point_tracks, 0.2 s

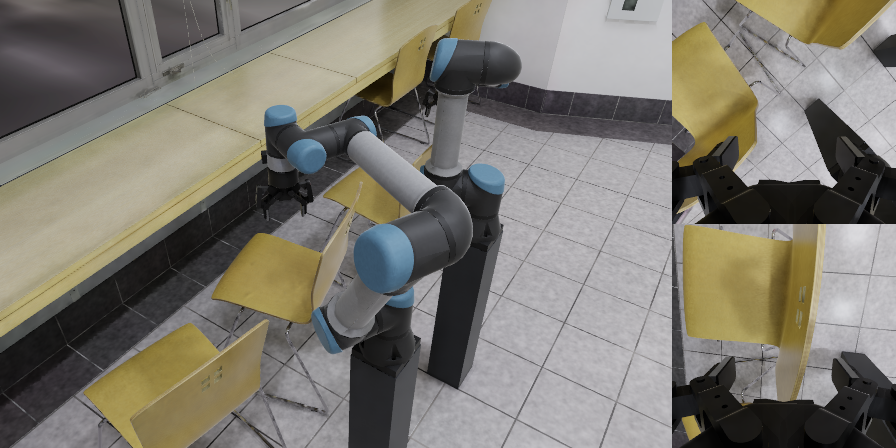R 391 -400 2225, -12 73 67, 85 42 -31, 85. L -133 -23 1530, -1 80 61, 98 -12 18, 85. Camera 1249, 0 -78 -62
0: (446.1, 91.5, 2.144)
1: (426.1, 114.3, 2.241)
2: (451.0, 124.3, 2.208)
10: (283.3, 176.6, 1.457)
11: (305.0, 212.8, 1.539)
12: (265.3, 217.6, 1.520)

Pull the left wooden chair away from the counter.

0: (458.5, 96.4, 2.174)
1: (438.5, 117.5, 2.276)
2: (461.8, 129.2, 2.237)
10: (283.3, 176.6, 1.457)
11: (305.0, 212.9, 1.539)
12: (265.4, 217.6, 1.521)
